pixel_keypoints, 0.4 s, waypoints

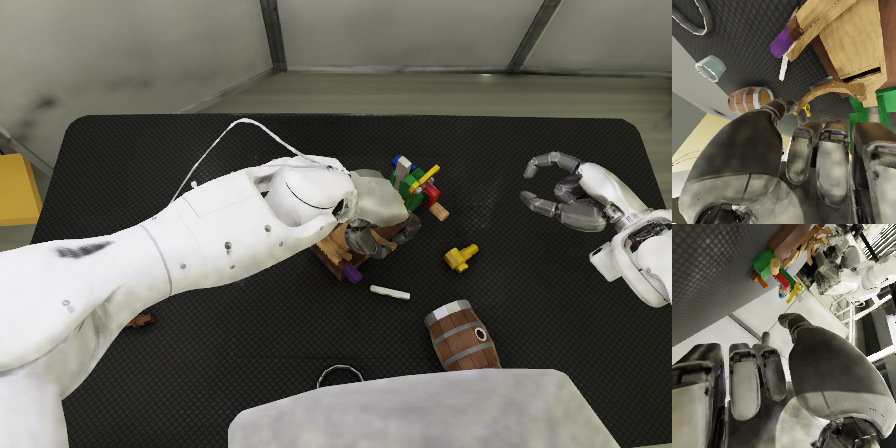R 304 -61 736, -82 -6 57, -33 86 -39, 28, tips -41 -79 198, -37 -111 198, -18 -77 99, 1 -78 93, 19 -85 82. L 92 36 745, 20 57 79, 69 -66 30, 6, tips -40 90 190, -41 103 191, -21 74 101, -1 77 95, 18 83 84. Camera 786, 0 -42 -91

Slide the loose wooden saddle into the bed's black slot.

R778444500693422501688464499t500500500i500500500 L557472526567531522559543525t500500500l500500500
